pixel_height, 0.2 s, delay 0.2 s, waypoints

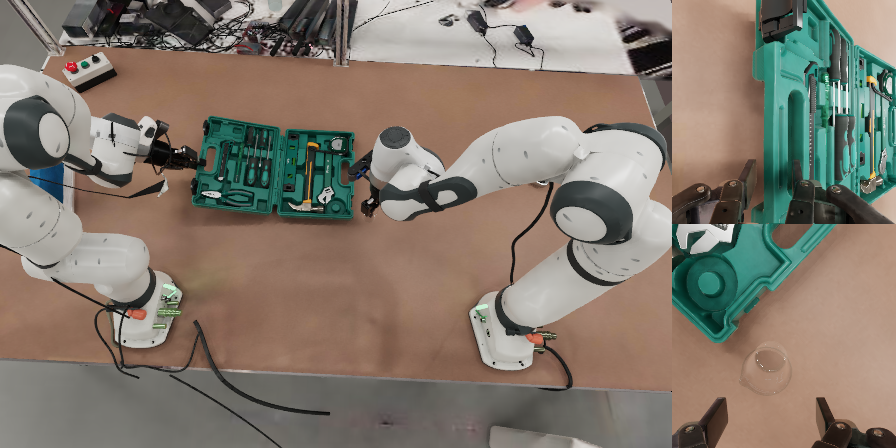R 151 1071 542, 1 100 0, 73 -1 69, 74. L -418 1075 690, 68 71 18, 73 -69 -2, 33. Camera 1172, 2 91 41, 100 -2 0

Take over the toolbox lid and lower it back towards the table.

R377206104500500500499 L202169062502499503501
